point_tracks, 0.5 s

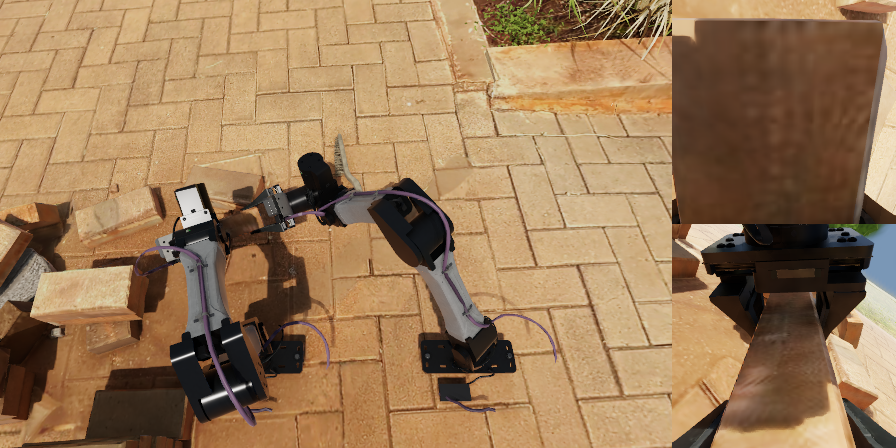R -192 -10 934, -92 37 -8, -37 -93 -7, 50. L -293 28 930, -30 1 95, -33 -94 -9, 50. Camera 966, -2 -47 -88
0: (300.7, 200.2, 0.943)
1: (257.5, 234.1, 0.936)
2: (245.6, 205.4, 0.931)
10: (206.7, 237.2, 0.816)
11: (200.9, 221.6, 0.927)
12: (212.0, 250.8, 0.934)

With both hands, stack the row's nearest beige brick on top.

0: (298.3, 194.1, 0.932)
1: (249.7, 217.3, 0.925)
2: (245.1, 204.2, 0.921)
10: (203.6, 232.4, 0.810)
11: (199.2, 222.6, 0.920)
12: (203.9, 235.3, 0.925)
